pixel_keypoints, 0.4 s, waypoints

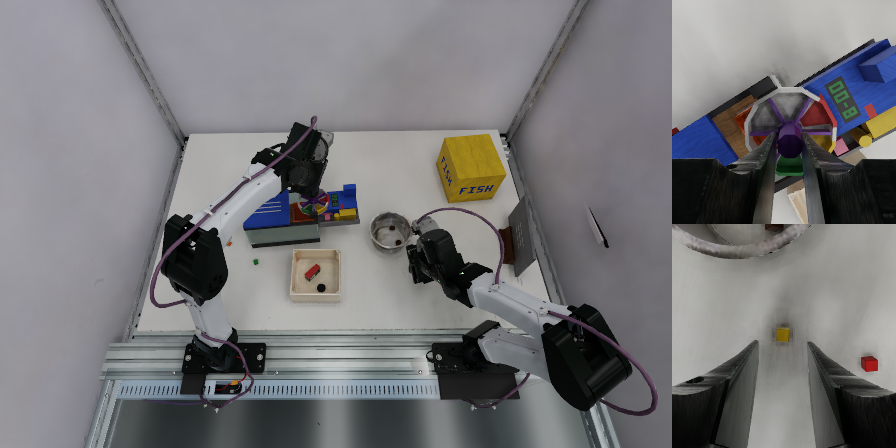R 220 114 995, -21 -18 96, 95 -28 16, 36. L -60 -91 971, 26 -6 96, 91 34 -23, 18. Camera 966, -2 -51 -86

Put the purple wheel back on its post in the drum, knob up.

R602584500572566501589559499 L460453501481451501474448497
